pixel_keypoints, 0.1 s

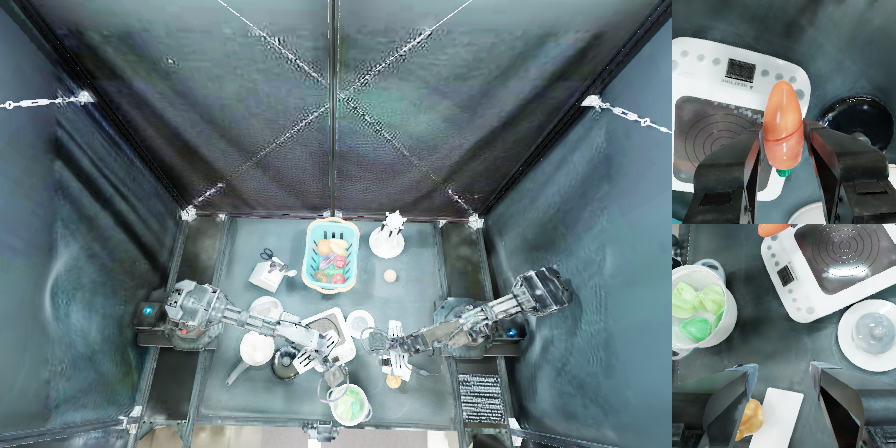R 128 401 1041, -52 46 72, 3 -83 56, 38. L -55 423 1086, 5 55 83, -78 54 -31, 30. Camera 1248, 1 -44 -90

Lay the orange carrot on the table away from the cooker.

R566682500541706502541681498 L473702476475720479483706478
